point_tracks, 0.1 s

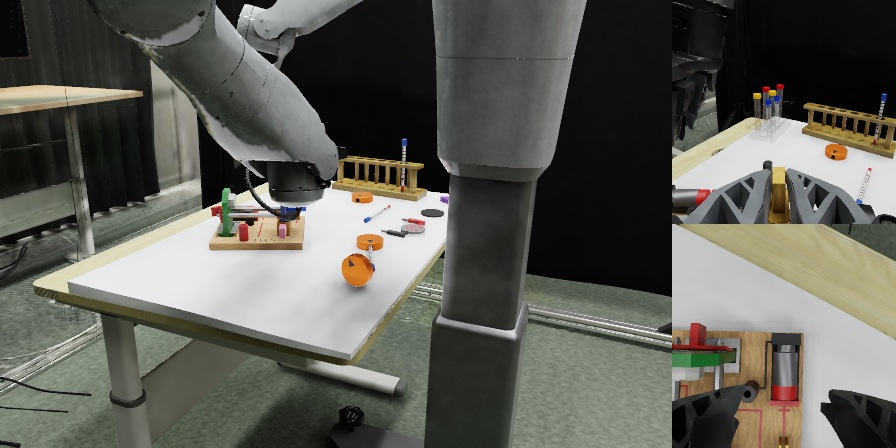R -190 -133 1144, -25 92 31, -2 -32 95, 49. L -61 -125 978, -3 -18 98, 100 -3 3, 7. Camera 389, 0 -95 -32
0: (254.2, 100.0, 1.107)
1: (239.6, 162.2, 1.111)
2: (244.2, 154.9, 1.177)
10: (298.6, 156.4, 0.860)
11: (308.5, 151.8, 0.978)
12: (293.0, 152.2, 0.978)

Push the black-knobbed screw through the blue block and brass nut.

0: (254.1, 100.0, 1.107)
1: (239.6, 162.2, 1.111)
2: (244.2, 154.9, 1.177)
10: (300.0, 159.0, 0.863)
11: (307.2, 152.9, 0.981)
12: (295.7, 153.3, 0.980)
